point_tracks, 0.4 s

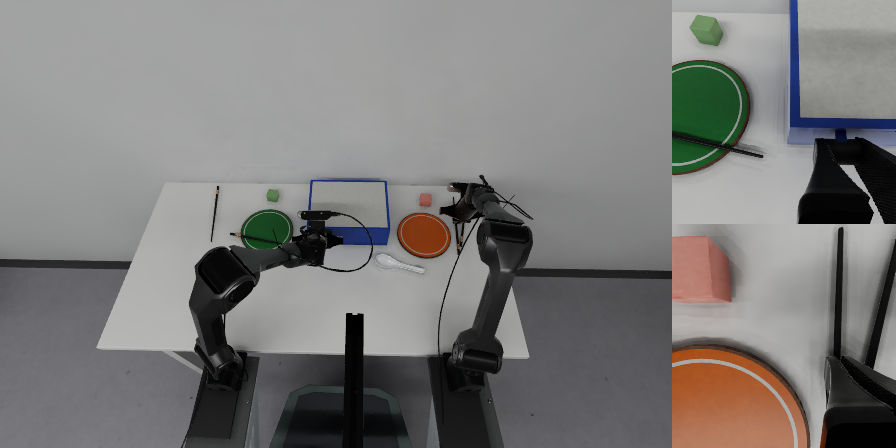R 408 -14 1179, 4 32 95, 99 9 -7, 5. L -50 35 1059, 2 -14 99, 100 2 -2, 26. Camera 988, -1 -55 -83
0: (467.9, 206.6, 1.065)
1: (452.8, 219.4, 1.179)
2: (460.2, 220.1, 1.178)
10: (316.4, 243.1, 0.940)
11: (327.0, 235.6, 1.058)
12: (311.8, 235.3, 1.059)

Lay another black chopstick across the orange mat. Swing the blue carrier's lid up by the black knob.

0: (460.4, 204.8, 1.019)
1: (446.1, 218.5, 1.133)
2: (452.4, 219.1, 1.132)
10: (314.3, 230.2, 0.884)
11: (321.3, 218.3, 0.999)
12: (314.3, 218.2, 0.999)
